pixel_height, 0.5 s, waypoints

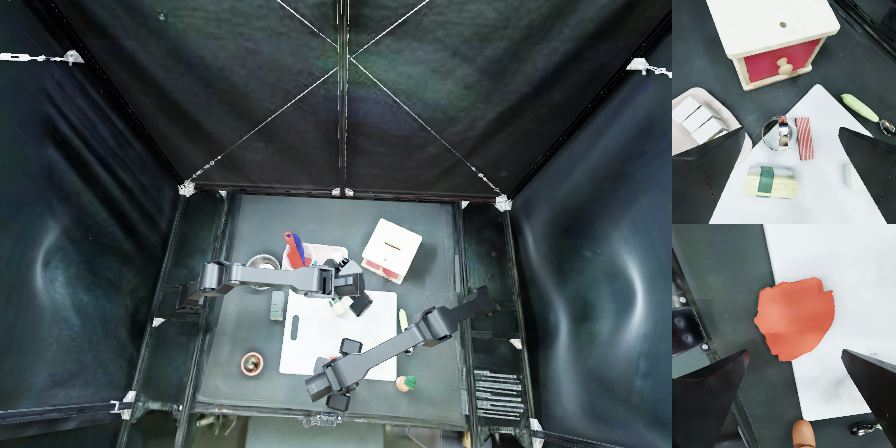R 10 1180 28, -1 100 0, 26 0 97, 86. L 44 1117 277, 49 84 23, 63 -16 -76, 86. Camera 1243, -1 92 40, 100 1 0

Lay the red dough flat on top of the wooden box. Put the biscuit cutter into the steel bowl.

R345374059500500500501 L357286115499497500496
